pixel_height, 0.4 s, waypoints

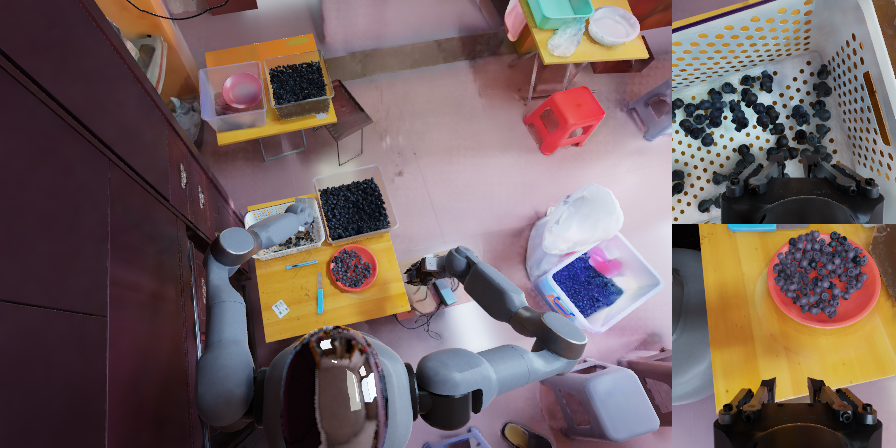R 266 1351 277, -42 91 1, 0 -1 100, 33. L -153 1414 473, -6 99 9, 100 6 -5, 21. Camera 1459, 0 94 35, 100 1 0

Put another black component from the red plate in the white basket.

R406278108500500500501 L304233143508543503499
